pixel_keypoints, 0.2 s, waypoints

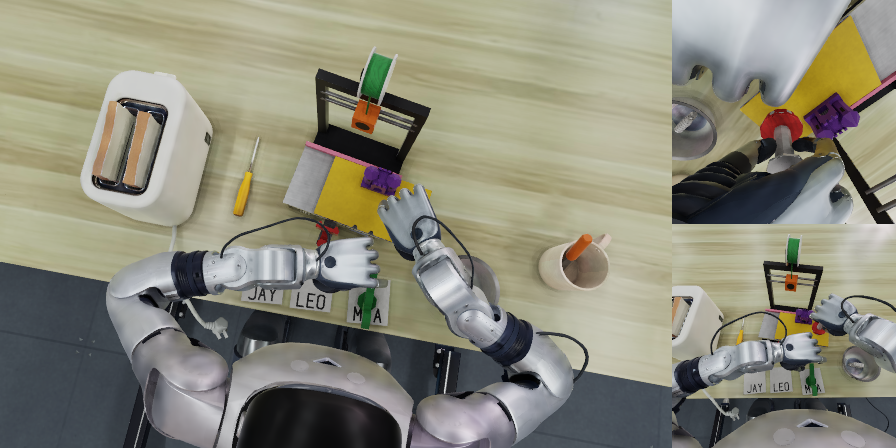R 98 -9 665, 3 -2 100, -50 -86 0, 14, tips -6 82 131, -3 109 131, -11 81 86, -26 81 86, -39 85 77. L 43 90 674, 28 37 89, 96 -15 -24, 35, tips 1 73 135, 0 122 135, 12 82 88, 27 82 88, 40 86 80. Camera 819, 2 -17 -98

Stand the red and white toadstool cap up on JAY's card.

R597476492559492487555474484t500500500 L466494440539538397501574412t499497501i499504500
